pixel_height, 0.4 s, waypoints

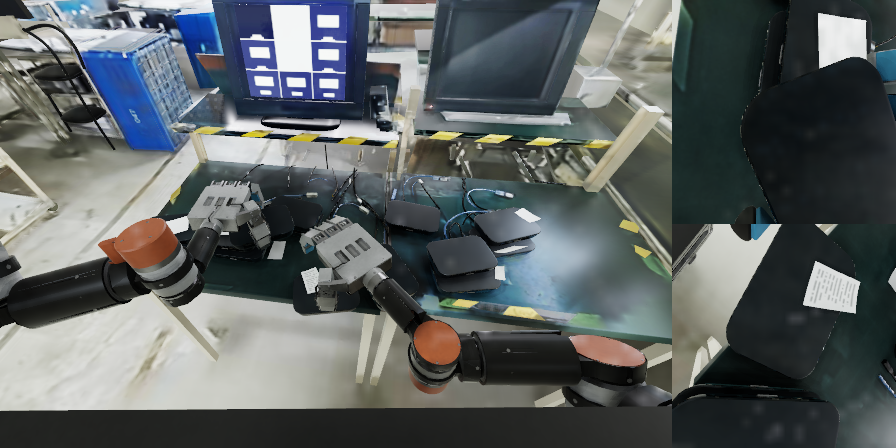R -22 574 350, 0 100 0, 0 0 -100, 124, tips -101 -39 148, -153 -187 136, -123 -202 134, -95 -222 131. L -214 558 497, 1 100 0, -49 1 87, 91, tips -102 43 145, -132 166 143, -95 170 143, -60 173 138. Base. Head 0 47. Camera 679, -1 73 68, 100 1 0

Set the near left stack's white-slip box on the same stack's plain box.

R331300025500500500502t500500500i499499499m500500500r499499499 L255231121500500500494t500500500i500500500m500500500r500500500 B500500500
